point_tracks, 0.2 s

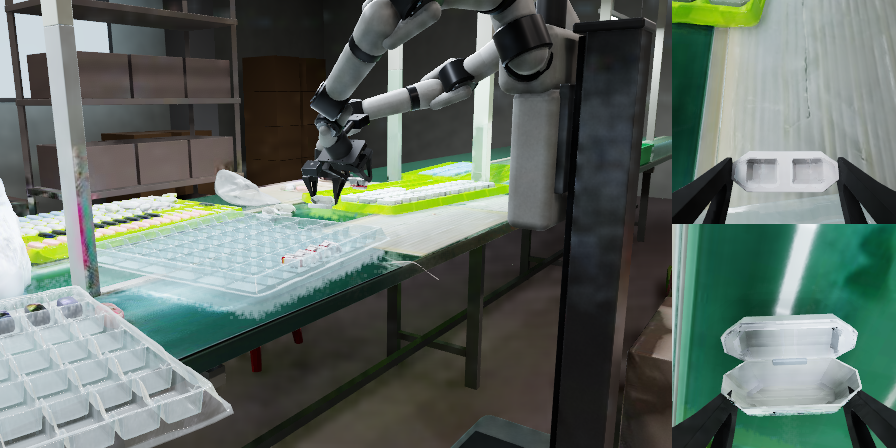R -30 -66 1592, -1 98 18, -93 -8 35, 60. L 50 -110 1372, 43 58 69, 79 12 -60, 60. Camera 304, -1 -98 -20
0: (325.4, 154.5, 1.571)
1: (338.9, 200.4, 1.578)
2: (311.2, 198.5, 1.606)
10: (335.0, 141.1, 1.290)
11: (372.0, 177.6, 1.348)
12: (343.8, 175.2, 1.396)

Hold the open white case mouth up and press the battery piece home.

0: (336.2, 149.0, 1.586)
1: (338.6, 194.4, 1.583)
2: (325.2, 193.1, 1.598)
10: (335.0, 141.1, 1.290)
11: (364.6, 177.0, 1.360)
12: (350.8, 175.8, 1.384)
